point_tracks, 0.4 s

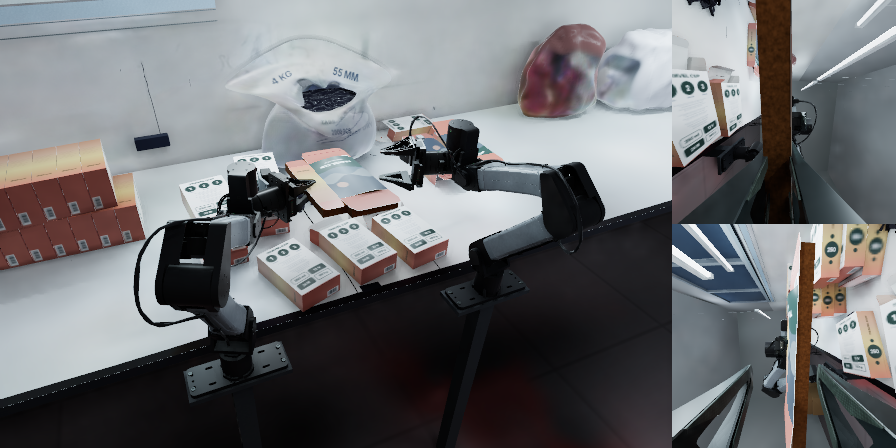R 118 -143 1133, -100 3 -3, 1 82 57, 67. L -60 -85 1086, 77 -33 55, 1 -85 -52, 17. Camera 819, 0 -81 -58
0: (435.3, 162.9, 1.136)
1: (386.4, 147.6, 1.108)
2: (384.5, 180.1, 1.157)
10: (265.3, 202.8, 1.019)
11: (309.5, 179.4, 1.076)
12: (309.8, 194.0, 1.096)

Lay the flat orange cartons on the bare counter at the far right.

0: (435.5, 163.1, 1.135)
1: (386.5, 148.0, 1.107)
2: (384.7, 180.2, 1.156)
10: (265.3, 198.0, 1.013)
11: (309.8, 177.1, 1.073)
12: (310.0, 184.9, 1.084)
